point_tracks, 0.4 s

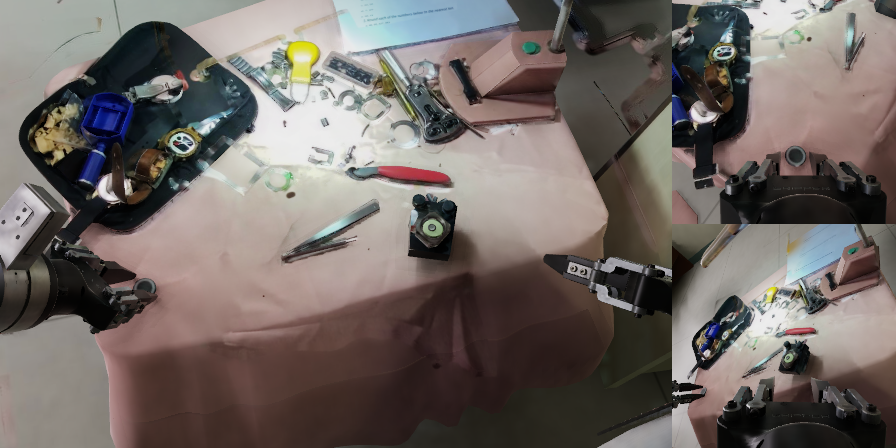R 205 34 786, -58 -21 78, 78 13 62, 40. L -199 64 906, 33 6 94, 72 63 -30, 32. Camera 847, 5 -48 -88
0: (691.3, 301.3, 0.692)
1: (547.5, 259.5, 0.767)
2: (589.7, 266.8, 0.804)
10: (66.8, 287.0, 0.793)
11: (156.9, 303.5, 0.898)
12: (123.1, 270.2, 0.914)

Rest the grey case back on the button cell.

0: (691.2, 301.4, 0.692)
1: (547.6, 259.5, 0.767)
2: (589.5, 266.7, 0.804)
10: (67.2, 288.3, 0.794)
11: (151.6, 299.9, 0.901)
12: (128.7, 277.2, 0.912)
